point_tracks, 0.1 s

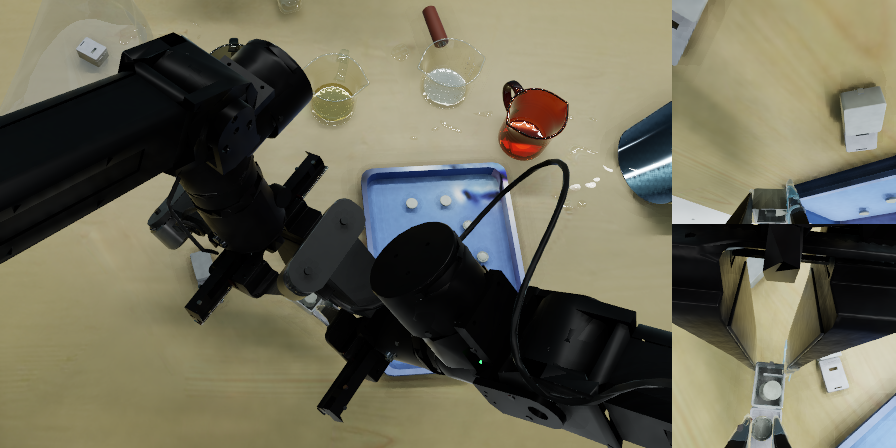R -3 69 665, -59 -6 81, 56 -75 35, 10. L -38 54 697, 31 60 74, 57 -74 36, 17. Camera 711, 4 -40 -92
0: (430.3, 330.5, 0.569)
1: (322.5, 320.1, 0.660)
2: (342.2, 292.3, 0.671)
10: (237.8, 200.6, 0.608)
11: (305.6, 269.0, 0.703)
12: (280.5, 301.6, 0.690)

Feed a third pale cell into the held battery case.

0: (423.0, 326.7, 0.573)
1: (318.5, 313.9, 0.665)
2: (335.2, 290.7, 0.674)
10: (238.0, 200.4, 0.608)
11: (302.6, 273.2, 0.701)
12: (284.3, 297.0, 0.692)
